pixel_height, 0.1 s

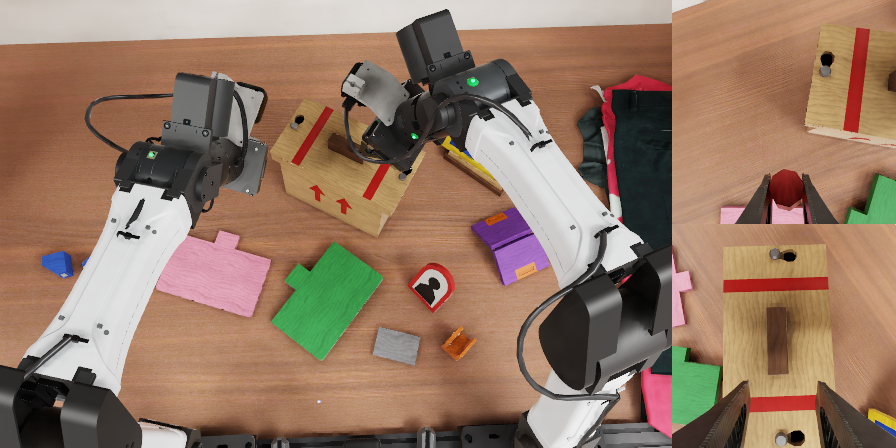R 52 690 391, -44 86 27, 52 -1 86, 40. L -130 695 368, 13 83 54, 96 2 -27, 17. Camera 896, 0 93 36, 100 0 0

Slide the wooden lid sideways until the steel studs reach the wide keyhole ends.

R364141183497502500499 L224167215490500502483
